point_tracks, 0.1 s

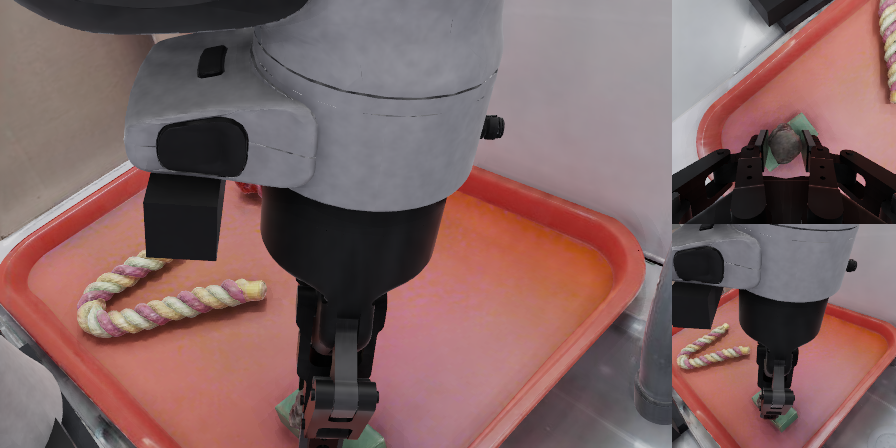R -7 89 404, -11 77 63, -4 -63 77, 30. Camera 362, -21 -75 -62
0: (350.2, 215.3, 0.329)
1: (323.3, 435.9, 0.385)
2: (321.0, 358.8, 0.423)

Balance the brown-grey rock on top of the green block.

0: (350.0, 204.9, 0.326)
1: (323.0, 456.5, 0.370)
2: (320.5, 329.4, 0.433)
